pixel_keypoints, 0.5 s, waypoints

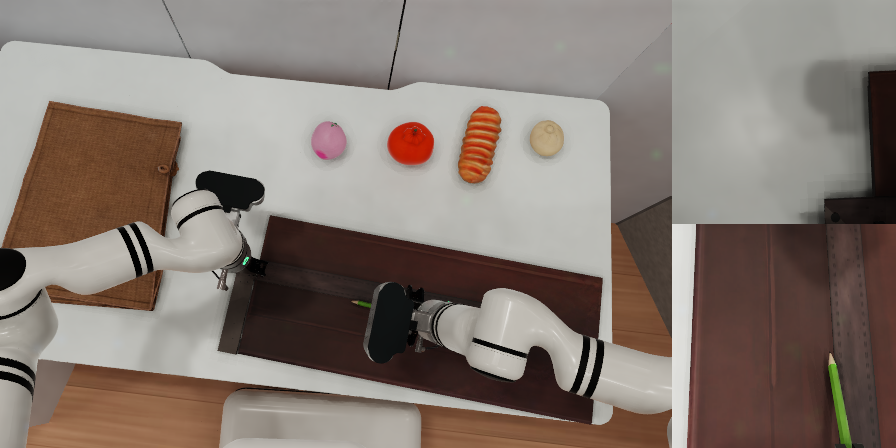R 102 144 892, -19 7 98, 21 -97 11, 7. L -158 79 958, -1 24 97, 98 19 -4, 32. Camera 971, 0 -24 -97

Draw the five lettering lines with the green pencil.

R642657497608653498611634497 L398549500415569501405566499
